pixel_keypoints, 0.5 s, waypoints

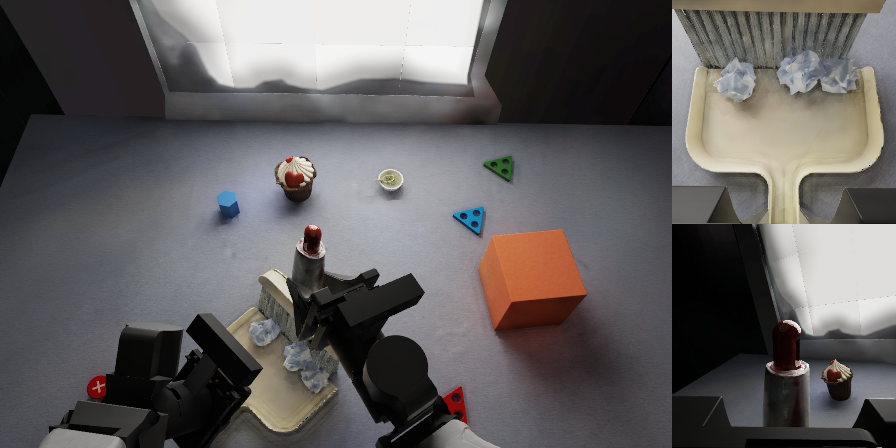R -40 73 705, -50 -76 42, 84 -30 46, 32. L -157 252 733, 38 12 91, 71 60 -38, 22. Camera 771, 0 -54 -84

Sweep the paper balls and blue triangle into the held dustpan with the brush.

R515728490460610511473605495 L316821499383798505374783494
